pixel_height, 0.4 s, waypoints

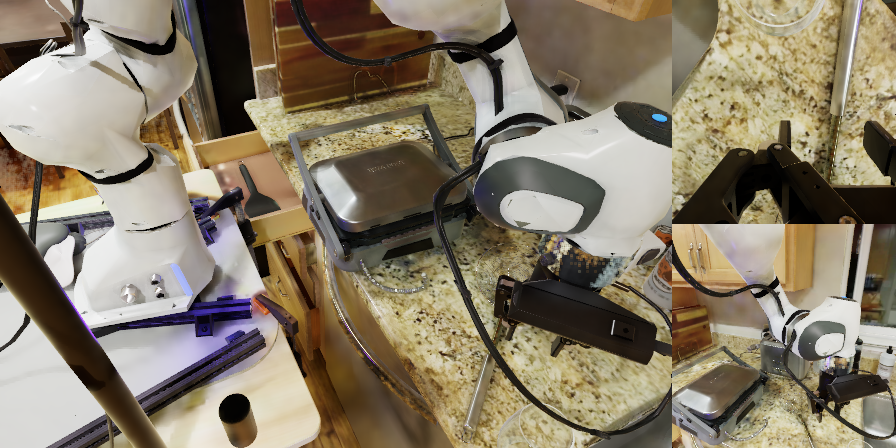R 274 533 338, 0 100 1, -91 0 42, 54. Camera 664, 0 68 73, 100 0 0

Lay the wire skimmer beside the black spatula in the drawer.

R504316061499503500491
